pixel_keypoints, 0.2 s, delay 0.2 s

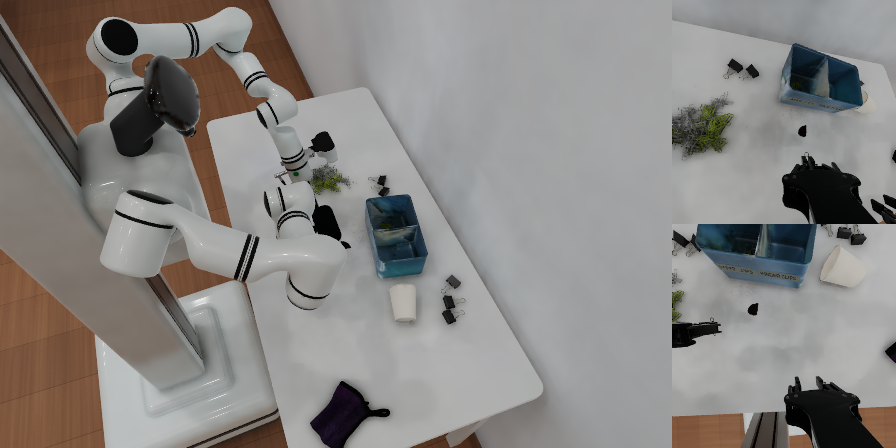R -95 145 1119, 0 58 82, 35 77 -54, 35. L -47 -17 1231, 27 71 64, 25 59 -77, 6. Camera 1088, 0 -58 -82

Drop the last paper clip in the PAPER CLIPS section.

R458551500458577498464601502 L482422501500477501498470496
